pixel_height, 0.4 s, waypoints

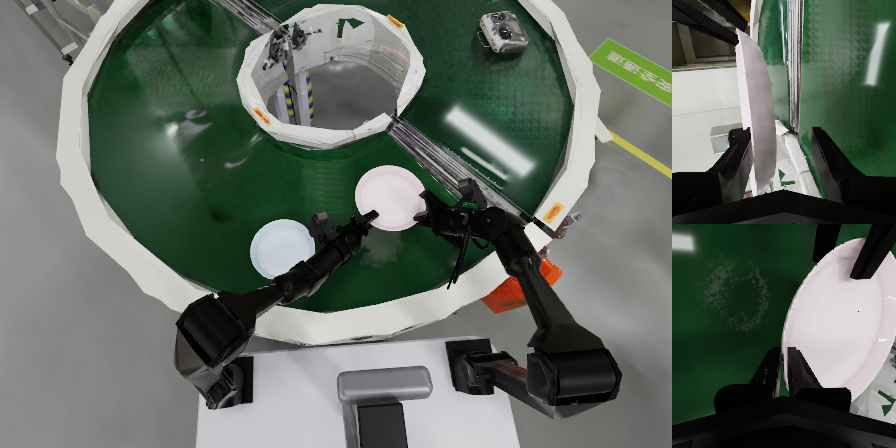R 202 764 327, -42 81 41, -58 -59 57, 5. L 89 785 335, 65 29 70, -23 96 -18, 47. Camera 921, 0 93 38, 100 0 0

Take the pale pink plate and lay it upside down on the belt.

R419219157500500500495 L376213144502500498498
